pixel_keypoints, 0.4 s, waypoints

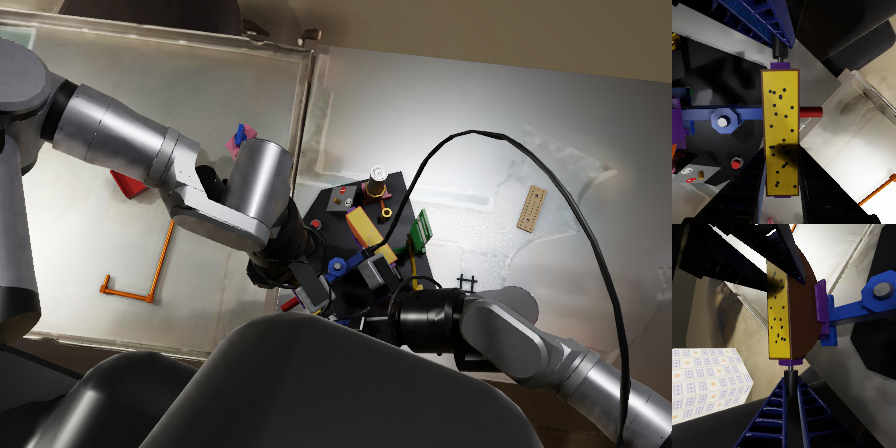R -10 165 818, -80 9 59, 57 -22 80, 13. L -67 86 836, 13 45 88, -82 55 -16, 30. Camera 973, 0 -25 -97

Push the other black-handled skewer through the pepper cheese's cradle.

R555651501489651508496643495 L443532500456582503466572497
